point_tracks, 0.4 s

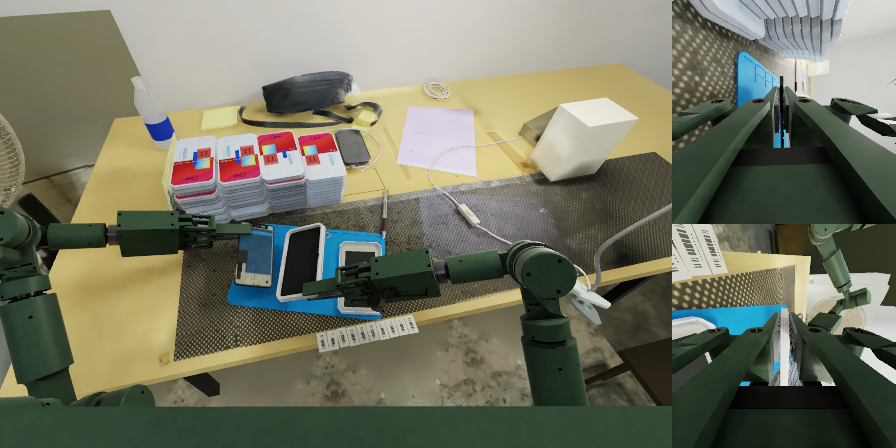R -40 121 575, -92 20 32, -38 -58 -72, 9. L -195 15 668, 88 -2 48, 38 -57 -73, 4. Base. Head 0 50. Camera 588, 0 -64 -77
0: (378.0, 281.5, 0.536)
1: (316.9, 294.5, 0.586)
2: (309.9, 287.6, 0.565)
10: (178.8, 233.2, 0.611)
11: (243.7, 228.2, 0.660)
12: (241.8, 234.4, 0.677)
base: (0.000, 0.000, 0.000)
head: (0.000, 0.873)

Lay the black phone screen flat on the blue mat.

0: (376.3, 284.7, 0.548)
1: (316.1, 297.9, 0.594)
2: (310.6, 292.2, 0.578)
10: (182.2, 235.3, 0.626)
11: (245.2, 232.0, 0.678)
12: (243.4, 237.4, 0.691)
head: (0.001, 0.872)
